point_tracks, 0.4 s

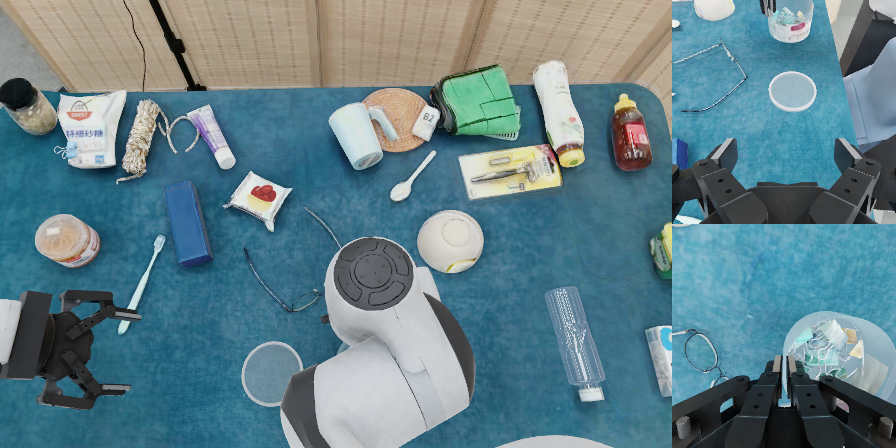R 38 162 712, 2 37 93, 24 90 -36, 4. L -283 175 650, 68 27 68, 0 93 -37, 85. Camera 828, -2 -37 -93
0: (364.0, 317.1, 0.601)
1: (359.1, 324.1, 0.717)
2: (363.2, 340.0, 0.708)
10: (31.3, 343.1, 0.569)
11: (123.0, 392.6, 0.631)
12: (135.3, 313.7, 0.670)

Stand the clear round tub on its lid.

0: (333.6, 321.3, 0.602)
1: (332.8, 329.1, 0.717)
2: (338.3, 341.4, 0.710)
10: (31.3, 343.2, 0.569)
11: (123.0, 392.6, 0.631)
12: (135.3, 313.7, 0.670)
